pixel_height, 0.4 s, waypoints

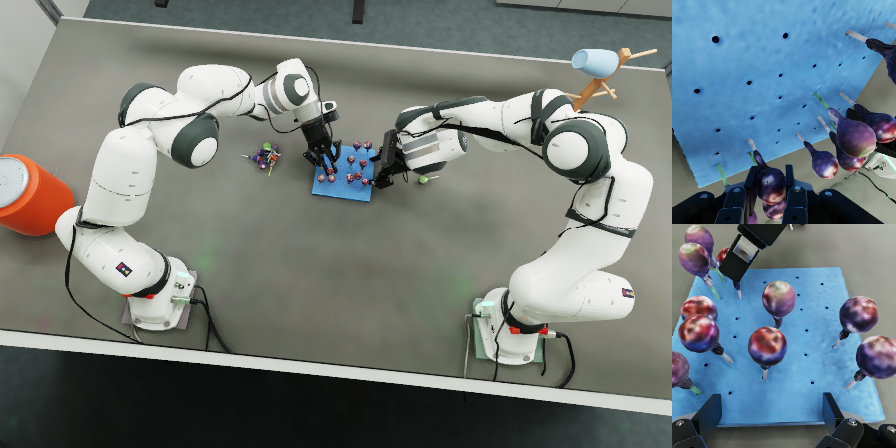R 135 1185 620, -66 74 11, 16 -1 99, 84. L 3 1143 601, 38 63 -68, 89 -46 7, 26. Camera 1206, 2 94 34, 100 -2 0

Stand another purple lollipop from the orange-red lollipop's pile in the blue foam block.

R370175002499499499501 L330168069499500500515
